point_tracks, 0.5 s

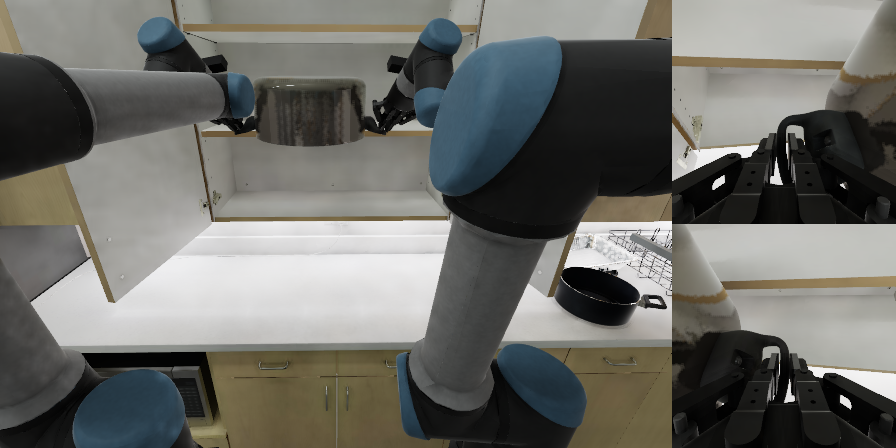R 137 -272 864, -23 30 93, 97 7 22, 11. L -275 -270 857, 20 29 94, 98 -8 -19, 11. Camera 800, 0 -91 -41
0: (404.5, 95.8, 0.753)
1: (380.5, 124.5, 0.861)
2: (390.9, 126.0, 0.867)
10: (210.1, 95.5, 0.745)
11: (240.7, 124.3, 0.854)
12: (230.4, 125.8, 0.860)

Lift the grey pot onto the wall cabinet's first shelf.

0: (402.6, 93.4, 0.765)
1: (380.6, 121.8, 0.874)
2: (387.3, 122.8, 0.879)
10: (213.1, 94.0, 0.759)
11: (241.4, 122.4, 0.869)
12: (234.8, 123.5, 0.873)
